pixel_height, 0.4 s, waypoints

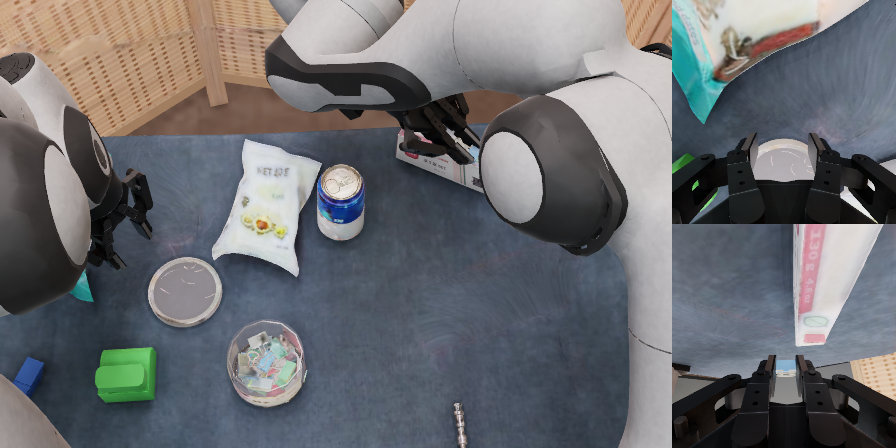R 174 898 593, 72 60 -36, 48 -6 87, 18. L -279 954 472, 18 98 -11, 56 -1 83, 46. Camera 1017, 0 88 47, 100 0 0

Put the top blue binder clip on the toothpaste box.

R463134106492497494490 L129244063500500500500
